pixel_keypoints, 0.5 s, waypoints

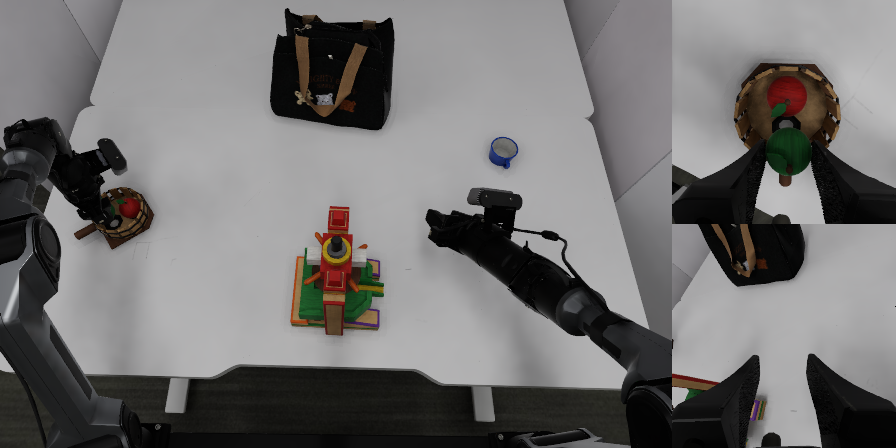R 184 -11 789, -39 -41 82, 89 5 45, 43. L -451 -27 889, -1 46 89, 59 72 -37, 41. Camera 848, 0 -45 -90

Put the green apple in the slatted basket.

R658507531607453541638485539 L234424493271492495259461493
